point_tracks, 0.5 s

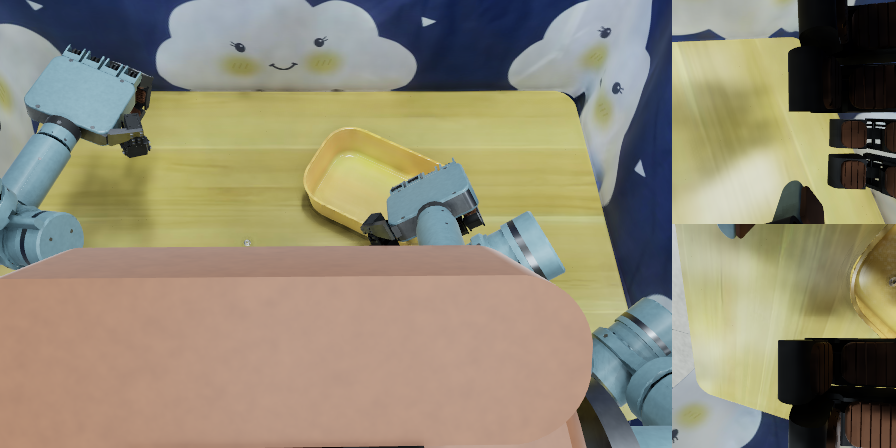R 133 38 801, 37 80 47, -39 59 -71, 141, tips -77 -44 123, -124 -202 94, -99 -214 89, -14 -81 61, 5 -92 51. L -301 -146 825, -17 42 89, -10 -91 41, 21, tips -72 82 101, -70 109 105, -48 122 106, -12 82 60, 8 91 52. Camera 846, 1 -44 -90
0: (403.1, 180.4, 0.744)
1: (443.3, 217.6, 0.857)
2: (412.9, 288.8, 0.744)
3: (-0.077, -0.044, 0.123)
4: (-0.124, -0.202, 0.094)
5: (-0.099, -0.214, 0.089)
6: (-0.014, -0.081, 0.061)
7: (0.005, -0.092, 0.051)
10: (116.9, 70.8, 0.718)
11: (132.3, 113.3, 0.834)
12: (130.9, 136.5, 0.817)
13: (-0.072, 0.082, 0.101)
14: (-0.070, 0.109, 0.105)
15: (-0.048, 0.122, 0.106)
16: (-0.012, 0.082, 0.060)
17: (0.008, 0.091, 0.052)

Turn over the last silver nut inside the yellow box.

0: (404.9, 186.6, 0.758)
1: (445.4, 223.4, 0.871)
2: (413.1, 294.2, 0.754)
5: (-0.099, -0.214, 0.090)
6: (-0.014, -0.081, 0.062)
7: (0.005, -0.092, 0.052)
10: (116.8, 70.8, 0.718)
11: (132.2, 113.1, 0.834)
12: (130.8, 136.6, 0.817)
13: (-0.072, 0.082, 0.100)
